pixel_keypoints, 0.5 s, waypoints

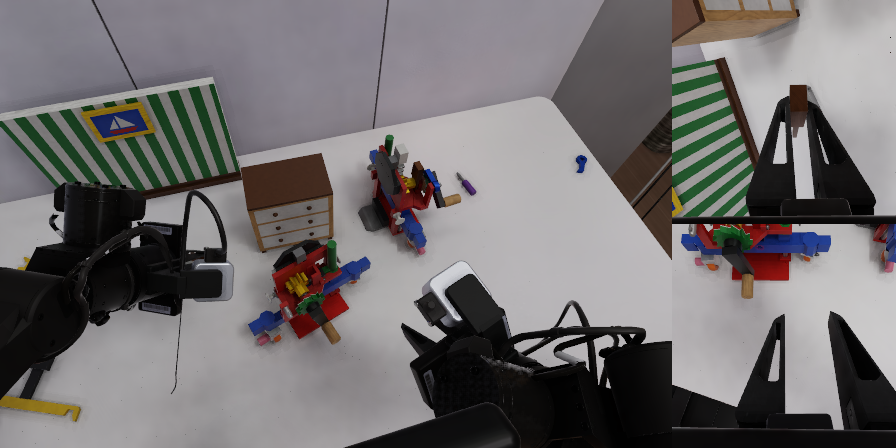R 91 109 479, -41 -21 89, 84 -46 28, 26. L -185 48 584, 27 -6 96, -7 99 8, 9. Camera 663, 0 -52 -85

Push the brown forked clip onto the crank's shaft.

R663733500564666498601630501 L329612361424581350419557357
